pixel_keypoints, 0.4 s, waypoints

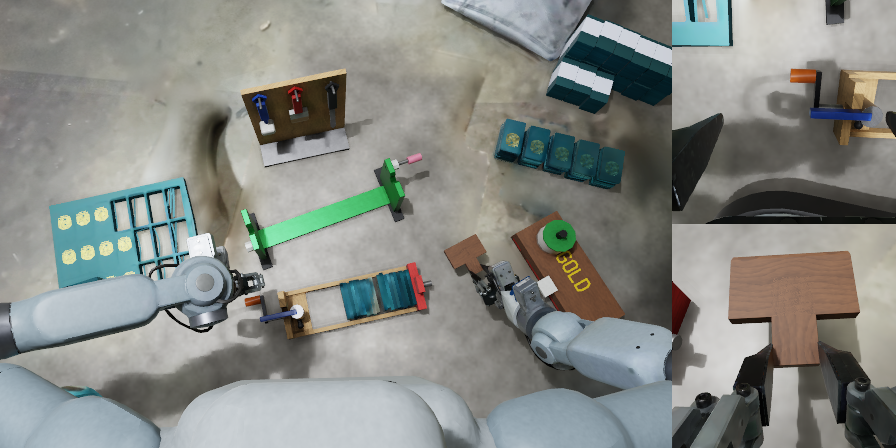R 334 109 1255, -29 -35 89, 88 -45 11, 30. L -214 139 1096, -3 15 99, 96 -25 7, 100. Camera 1329, 0 -23 -97

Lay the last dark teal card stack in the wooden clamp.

R669604500636572501644565499 L381599494422588496362612495
